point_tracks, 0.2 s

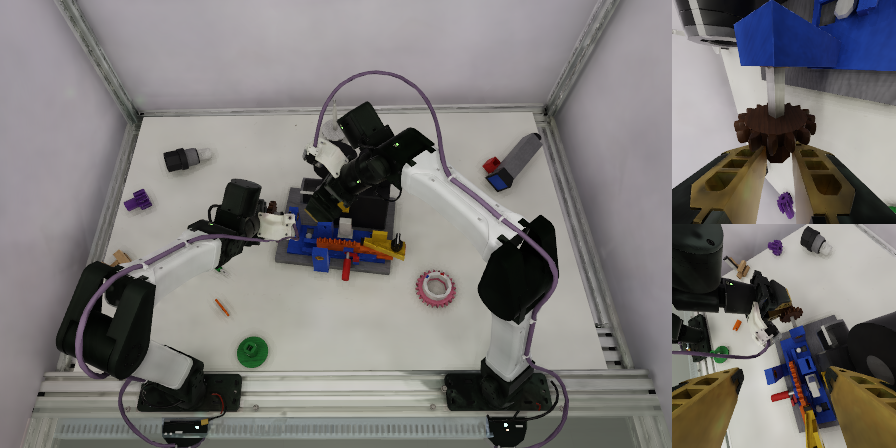R -28 -55 891, -62 29 73, 41 -66 62, 79. L -175 -23 1022, 9 -23 97, -8 97 24, 24. Camera 966, -2 -49 -87
0: (362.6, 173.2, 0.804)
1: (310.3, 212.4, 0.861)
2: (332.2, 180.7, 0.922)
10: (242.2, 226.5, 0.906)
11: (257.4, 223.1, 1.027)
12: (258.2, 204.2, 1.017)

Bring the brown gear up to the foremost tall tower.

0: (372.0, 173.8, 0.790)
1: (316.9, 215.0, 0.839)
2: (338.0, 184.5, 0.905)
10: (242.0, 226.4, 0.905)
11: (256.8, 225.7, 1.028)
12: (257.9, 201.1, 1.014)
